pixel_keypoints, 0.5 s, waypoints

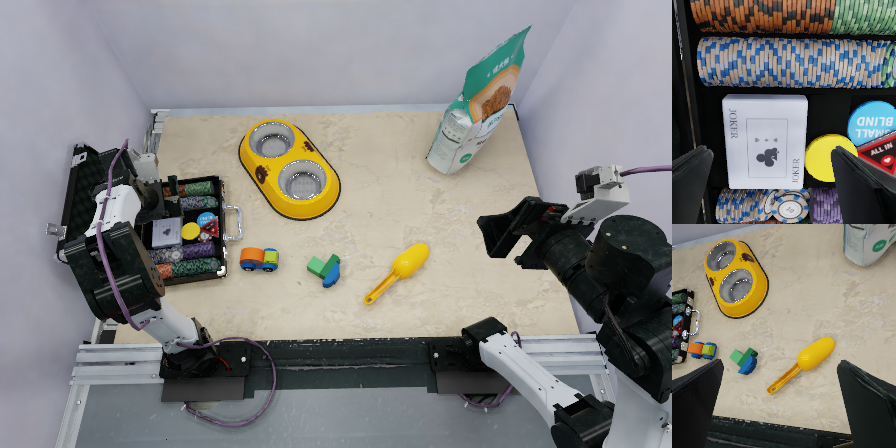R 263 -1 620, -24 -64 73, 93 6 36, 85. L -441 -23 1029, -8 -1 100, 98 -16 8, 85. Camera 979, -1 -46 -89

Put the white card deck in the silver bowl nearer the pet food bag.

L311496531349490527309499528
